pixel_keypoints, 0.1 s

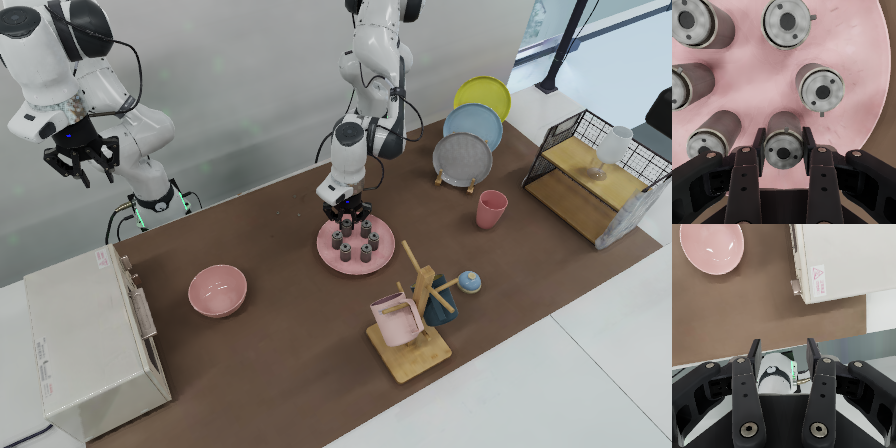R -500 -94 970, -2 64 77, -95 24 -22, 44. L 31 3 1348, 0 63 78, -100 -3 2, 32. Camera 1100, 0 -63 -78

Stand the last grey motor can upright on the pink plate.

R236360499275423500247432502 L512460500508501500514501500
